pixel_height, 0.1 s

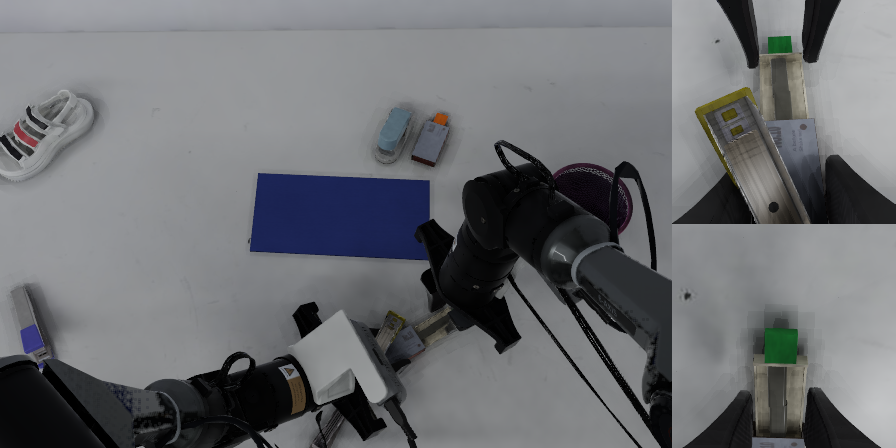R 116 831 304, -12 99 -7, 52 1 -85, 21. L 52 852 266, 74 53 41, 49 0 -87, 30. Camera 868, 0 90 44, 100 0 0

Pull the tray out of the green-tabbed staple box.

R445314034498501502499 L385354017500500500494
